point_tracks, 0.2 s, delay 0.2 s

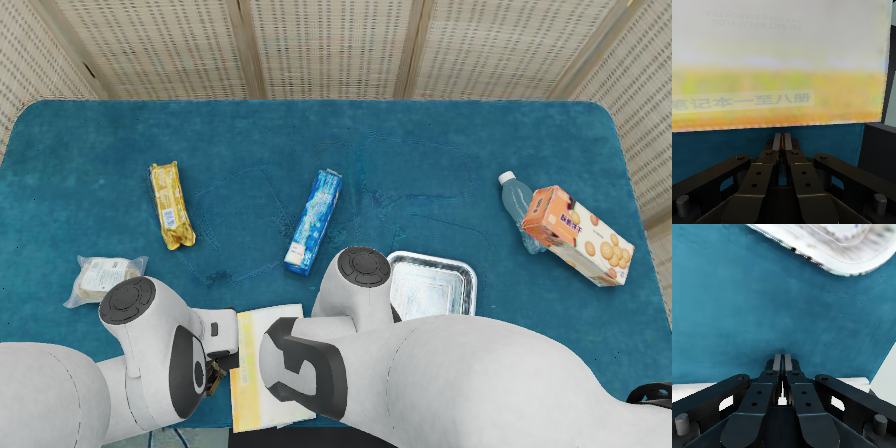R -24 239 827, -18 57 80, 26 81 -52, 1. L -215 266 813, 11 53 84, 16 82 -55, 1. Camera 880, 1 -37 -93
0: (334.6, 328.6, 0.731)
1: (321.5, 348.0, 0.833)
2: (324.3, 359.2, 0.822)
10: (192.8, 350.6, 0.713)
11: (217.9, 376.2, 0.808)
12: (217.7, 364.4, 0.819)

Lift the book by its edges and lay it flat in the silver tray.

0: (334.6, 328.6, 0.731)
1: (321.6, 348.4, 0.832)
2: (324.3, 358.9, 0.822)
10: (202.0, 349.4, 0.716)
11: (225.9, 374.8, 0.810)
12: (225.6, 363.9, 0.821)
